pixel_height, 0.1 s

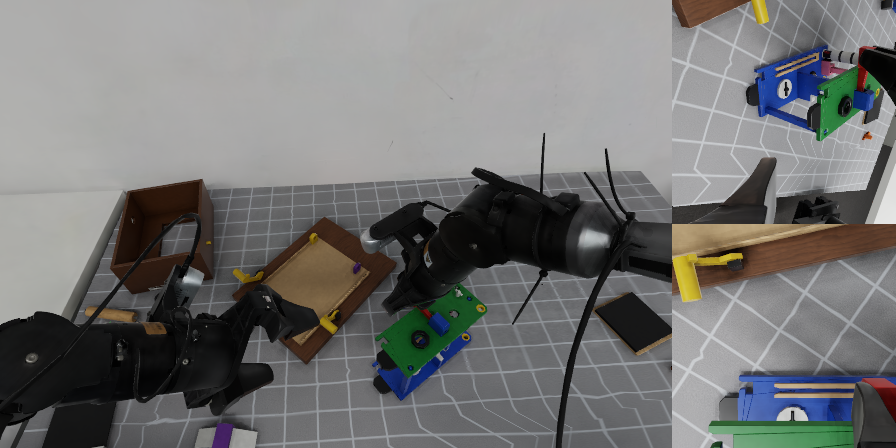R 95 476 282, -15 96 22, 81 -1 59, 11. L -68 386 166, 69 65 33, 56 -76 33, 86. Camera 597, -2 75 66, 100 3 0

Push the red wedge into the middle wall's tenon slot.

R416297121500500500489 L284347211500500500501
